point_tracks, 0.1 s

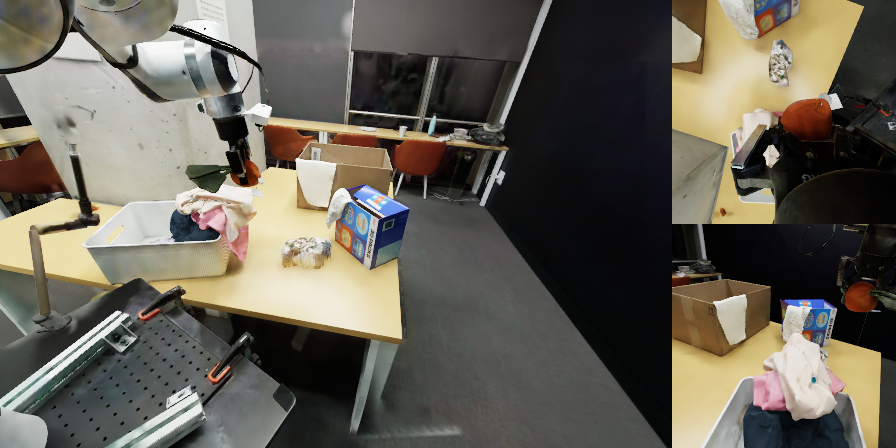R -256 -134 721, 7 81 58, 14 57 -81, 70. Camera 645, 7 -85 -52
0: (234.0, 134.6, 0.651)
1: (248.9, 170.9, 0.757)
2: (244.3, 184.1, 0.684)

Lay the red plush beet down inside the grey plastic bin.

0: (222.9, 130.1, 0.654)
1: (236.3, 169.7, 0.743)
2: (234.6, 176.6, 0.703)
